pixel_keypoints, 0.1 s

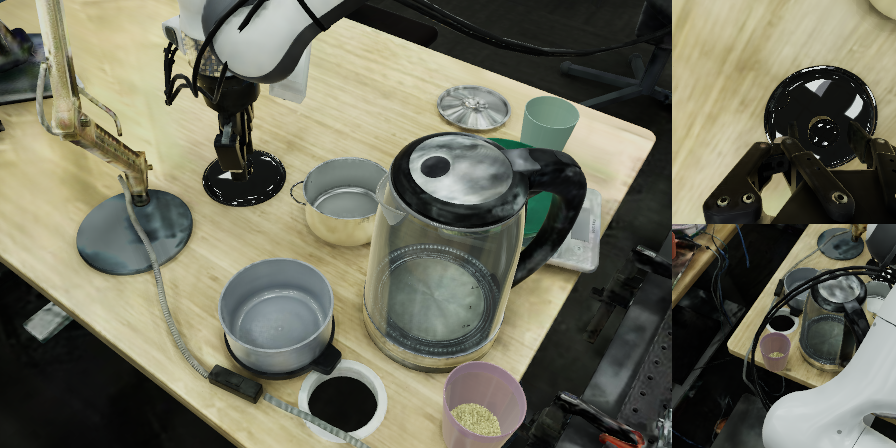R -132 -88 839, 1 66 75, -4 75 -66, 53. Camera 587, 0 -68 -74

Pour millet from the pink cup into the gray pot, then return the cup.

R395301498410383496403431499
